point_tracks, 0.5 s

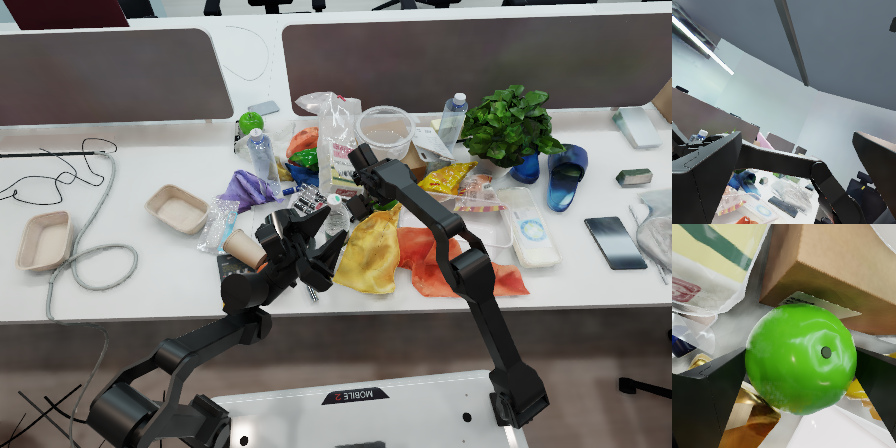R 130 -76 1034, 17 5 98, 83 -55 -11, 74. L -6 -2 660, 71 -69 -14, 31 49 -82, 85. Camera 876, -2 -55 -83
0: (380.5, 190.5, 0.916)
1: (368.5, 205.8, 1.040)
2: (397.0, 187.1, 1.029)
10: (285.6, 268.4, 0.677)
11: (342.4, 238.5, 0.617)
12: (324.3, 209.6, 0.703)

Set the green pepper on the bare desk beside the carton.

0: (380.3, 192.2, 0.923)
1: (367.0, 208.4, 1.047)
2: (398.3, 187.7, 1.035)
10: (285.7, 268.4, 0.677)
11: (342.4, 238.4, 0.617)
12: (324.3, 209.5, 0.703)
